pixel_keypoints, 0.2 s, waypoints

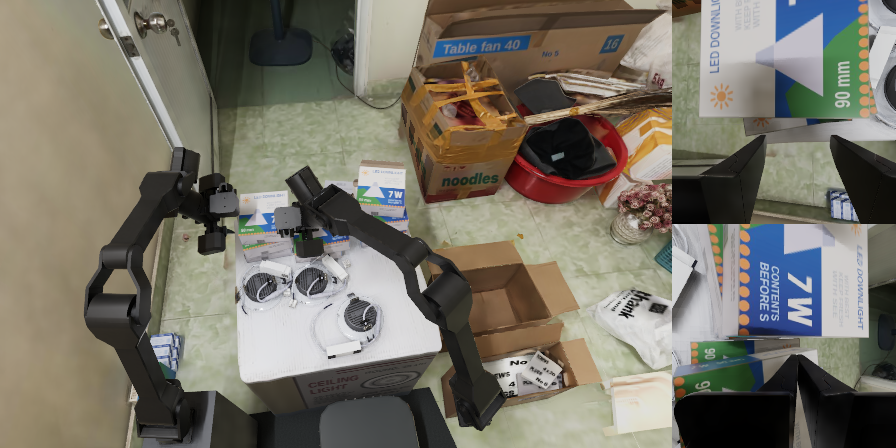R -94 -15 977, -41 3 91, -9 -100 0, 0. L -260 -5 969, 36 27 89, 10 94 -32, 48. Camera 929, -1 -55 -83

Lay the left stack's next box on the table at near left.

R473488504457498503457486503 L369475508401519506400476508
